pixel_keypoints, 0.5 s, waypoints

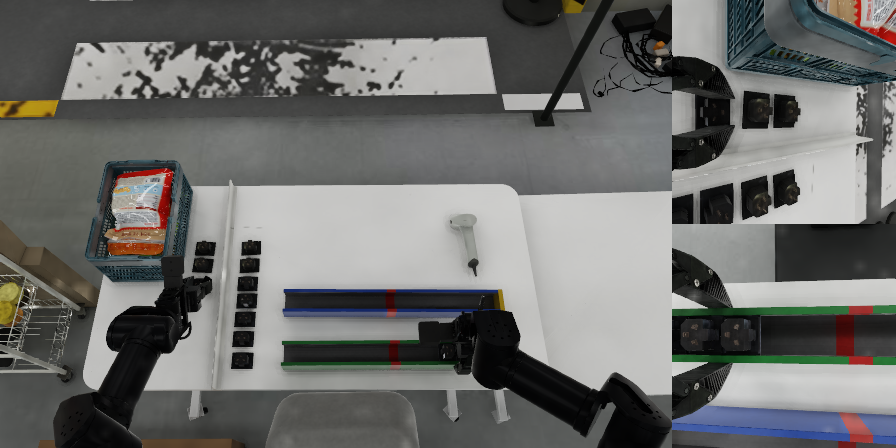R 304 324 1304, 1 45 89, 0 -89 45, 62. L -373 156 1417, 1 -20 98, 100 -2 -1, 32. Camera 1362, -1 -45 -90

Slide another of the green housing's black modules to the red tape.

R628672487620719486616661491 L349609473384586475342587476
